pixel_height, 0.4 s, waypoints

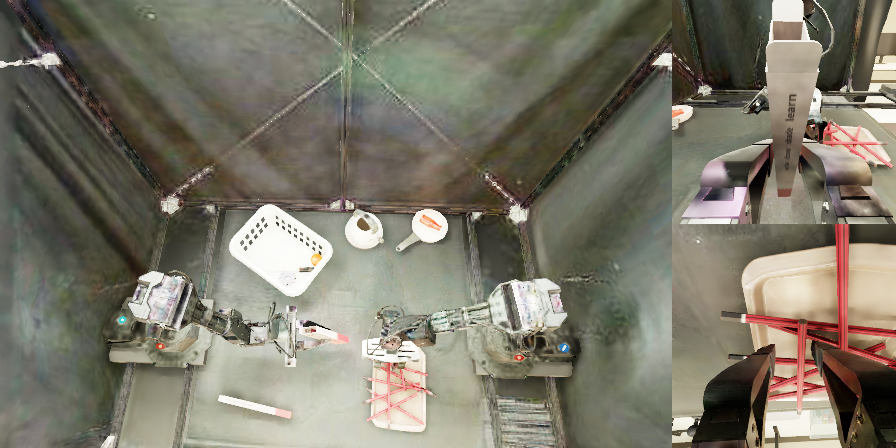R 140 1197 137, -2 96 -27, 100 0 -6, 28. L -25 1093 205, 100 5 1, 1 1 -100, 16. Camera 1234, 0 90 44, 100 0 0

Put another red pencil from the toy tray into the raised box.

R388369030500498499499 L327335141500500500485
